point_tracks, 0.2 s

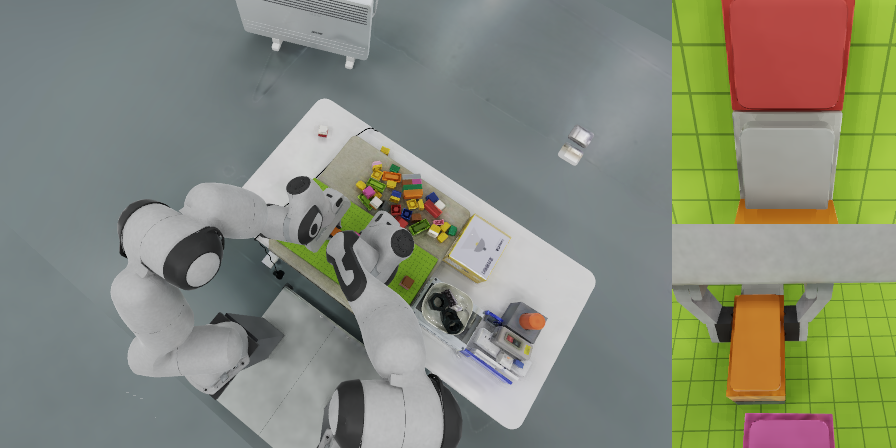R 71 49 1169, -32 1 95, 59 -78 21, 31. L -6 26 1221, 33 46 82, 58 -79 21, 31. Camera 1267, 0 -27 -96
0: (374.7, 240.9, 1.056)
1: (354.0, 245.8, 1.164)
2: (363.3, 233.1, 1.175)
10: (320.7, 214.2, 1.122)
11: (338.6, 225.7, 1.226)
12: (329.6, 238.0, 1.216)

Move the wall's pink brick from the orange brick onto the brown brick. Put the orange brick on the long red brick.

0: (389.5, 255.7, 1.028)
1: (369.3, 255.8, 1.139)
2: (372.9, 250.6, 1.143)
10: (316.1, 213.5, 1.130)
11: (334.4, 230.1, 1.223)
12: (330.9, 235.0, 1.219)
